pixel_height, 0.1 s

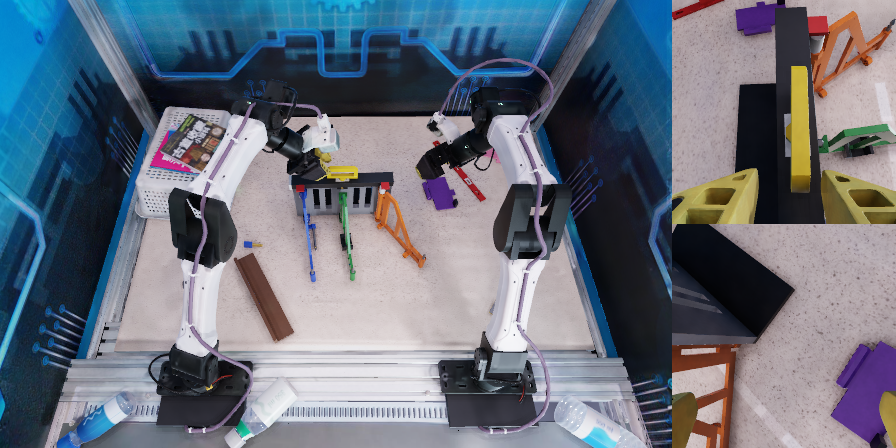R 227 816 621, -54 83 15, 70 33 63, 92. L -31 765 586, 70 71 1, 0 2 -100, 31. Camera 970, -1 87 49, 100 1 0

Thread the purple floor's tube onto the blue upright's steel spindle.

R444169105495544472501 L317159240506495513501
